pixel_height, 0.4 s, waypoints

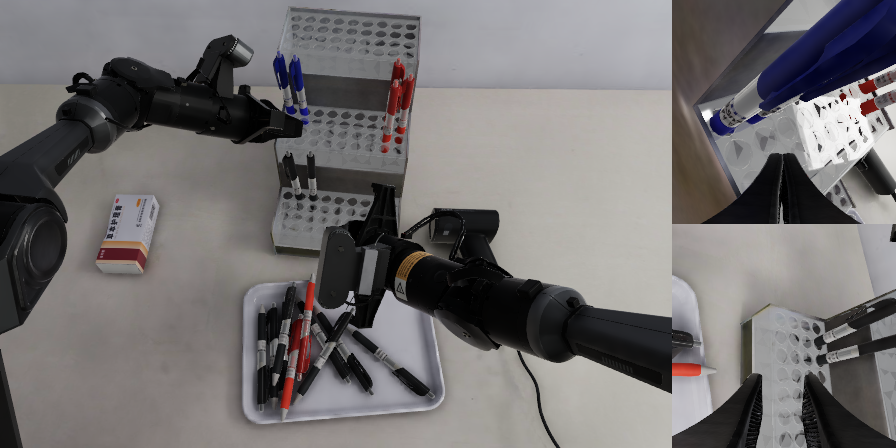R -10 580 329, -58 58 57, 17 -60 78, 22. L -69 554 496, 79 55 27, 59 -58 -55, 0. Camera 718, -1 85 52, 100 2 0

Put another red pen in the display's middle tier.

R326268131508475468501 L291132156498500502500
